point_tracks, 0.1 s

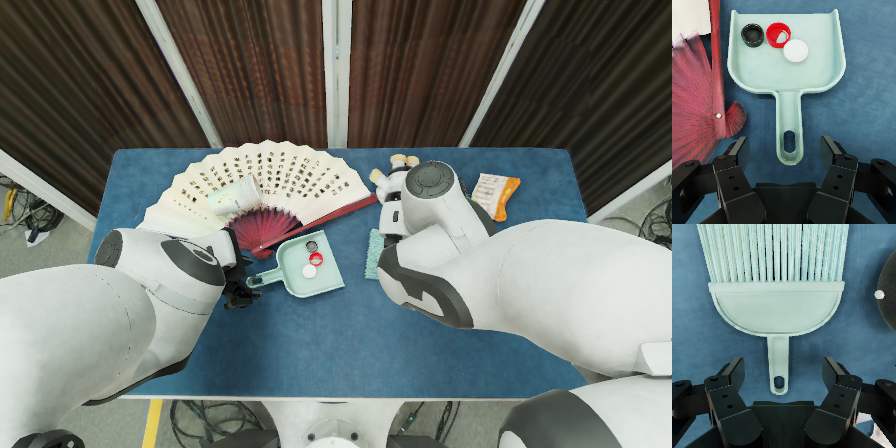R 200 64 878, 21 39 90, 17 -92 36, 69. L -178 112 854, 42 22 88, 33 87 -37, 63. Camera 885, -2 -37 -93
0: (429.4, 233.0, 0.770)
1: (427.6, 273.7, 0.862)
2: (431.2, 234.5, 0.894)
10: (211.0, 271.2, 0.748)
11: (255.7, 296.6, 0.838)
12: (245.5, 259.9, 0.869)

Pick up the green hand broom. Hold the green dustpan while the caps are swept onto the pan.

0: (446.9, 224.0, 0.705)
1: (443.2, 273.0, 0.794)
2: (447.0, 223.7, 0.831)
10: (190.3, 267.1, 0.683)
11: (243.6, 299.6, 0.769)
12: (229.9, 250.1, 0.808)
